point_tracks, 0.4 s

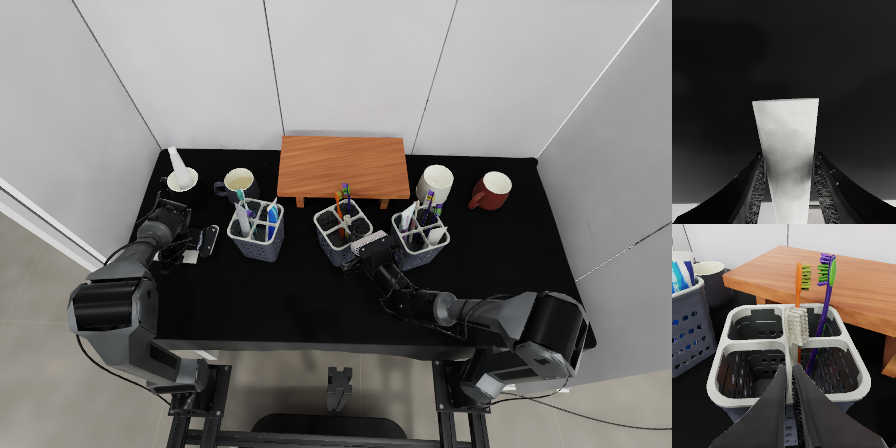R 45 33 838, -45 -56 69, 88 -40 25, 3. L -403 77 900, -33 43 84, -8 88 -48, 34. Camera 883, 2 -50 -87
0: (382.5, 271.3, 0.754)
1: (350.7, 239.9, 0.835)
2: (359.1, 235.9, 0.840)
10: (174.2, 235.3, 0.799)
11: (173.7, 264.1, 0.888)
12: (179.8, 244.7, 0.913)

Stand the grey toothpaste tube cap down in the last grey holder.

0: (382.2, 271.9, 0.757)
1: (350.8, 241.4, 0.839)
2: (359.2, 237.5, 0.845)
10: (156.1, 215.4, 0.737)
11: (174.1, 233.7, 0.850)
12: (174.5, 225.6, 0.855)
